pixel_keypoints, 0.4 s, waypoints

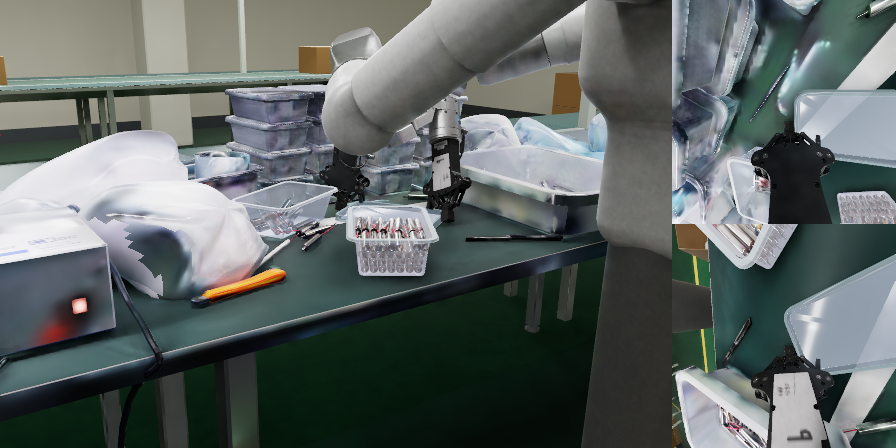R 193 -14 1105, -1 98 -22, -64 16 75, 0. L 10 -37 1176, -10 83 55, 89 33 -33, 0. Camera 315, 0 -96 -28

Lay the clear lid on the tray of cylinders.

R615367496621464497612467497 L520362494518453494509449494
